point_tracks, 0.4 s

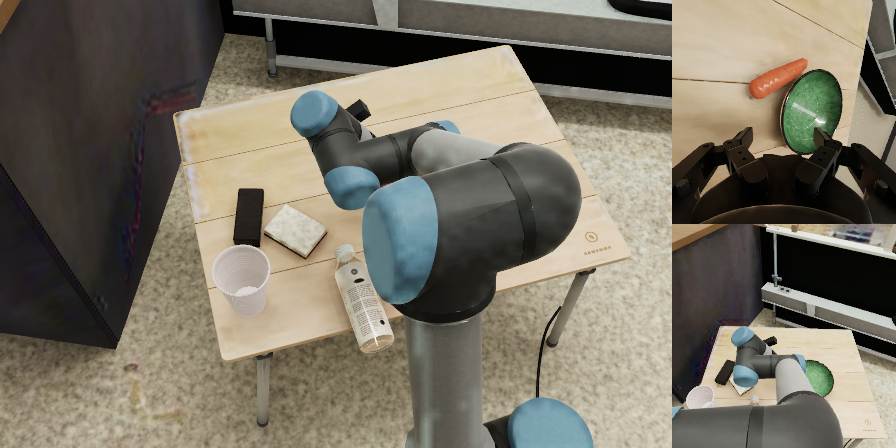R 110 -87 1327, 51 31 80, 80 -51 -32, 84. Camera 1171, 0 -54 -84
0: (363.5, 153.7, 1.231)
1: (371.8, 192.5, 1.343)
2: (416.8, 163.5, 1.310)

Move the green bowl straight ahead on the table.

0: (370.6, 160.4, 1.253)
1: (386.8, 192.6, 1.359)
2: (413.6, 175.4, 1.339)
